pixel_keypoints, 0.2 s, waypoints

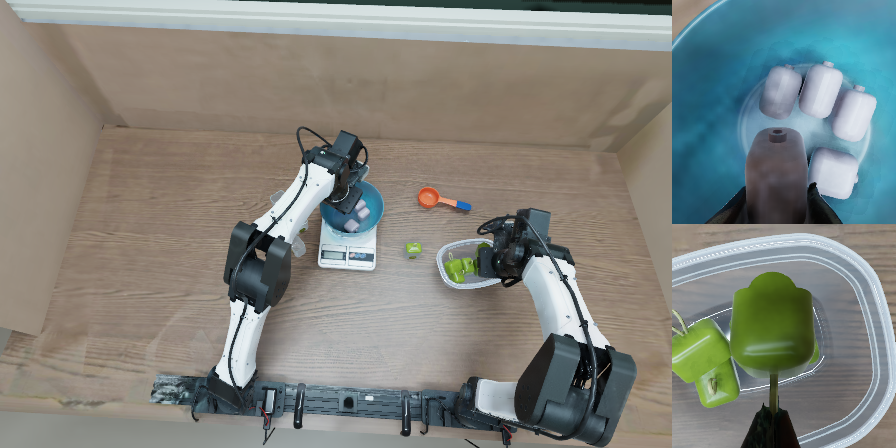R 362 97 868, -1 15 99, 100 6 0, 3. L 17 -52 938, 16 25 95, 84 48 -27, 21. Camera 928, 0 -46 -89

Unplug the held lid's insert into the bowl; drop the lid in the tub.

R672566519647570516653571515 L498452515508479517502473510
